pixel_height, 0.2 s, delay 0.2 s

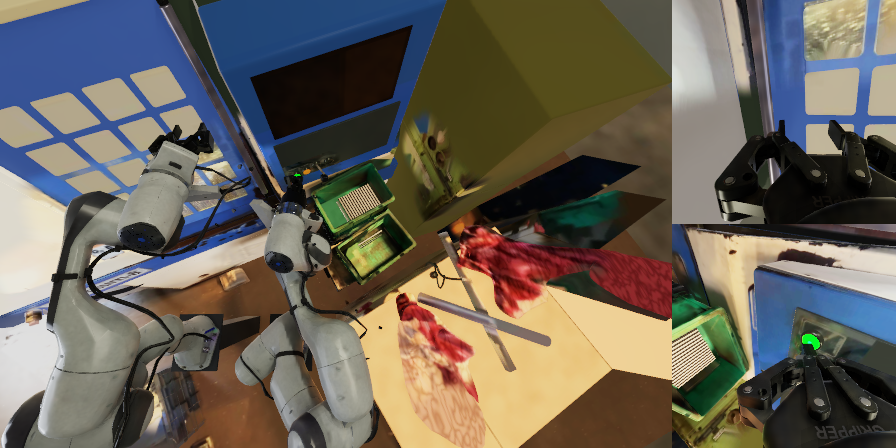R -124 733 371, 3 49 87, -29 -83 48, 0. L -377 536 415, -9 34 93, -100 0 -10, 60. Camera 1206, 0 96 28, 100 0 0

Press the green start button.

R303189481500499500540 L191128672500500500499
